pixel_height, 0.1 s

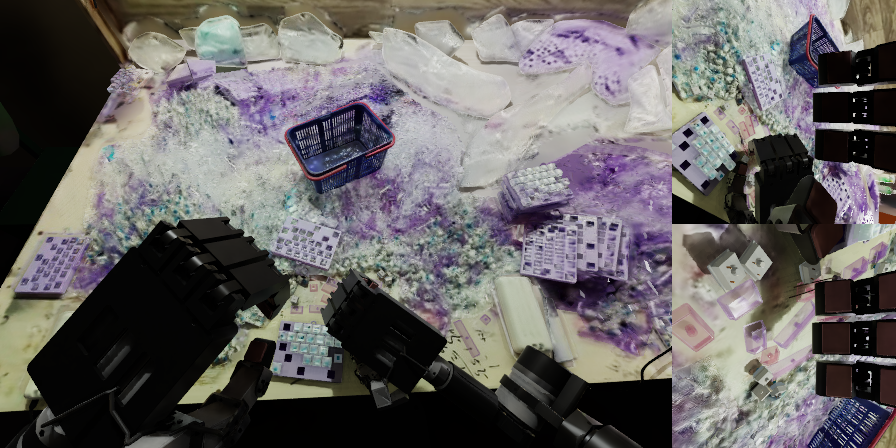R 34 595 145, -86 52 -3, -16 -21 96, 27, tips -22 93 160, -35 118 148, -40 140 125, -37 158 99. L -71 344 83, 97 22 -6, -7 4 -100, 31, tips -19 -100 155, -34 -129 148, -40 -149 123, -38 -168 97. Camera 619, 1 85 53, 100 -2 0

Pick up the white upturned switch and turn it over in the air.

R349318023500500500499t500500500i500500500r500501501 L270319275500500500499i500500500m500500500
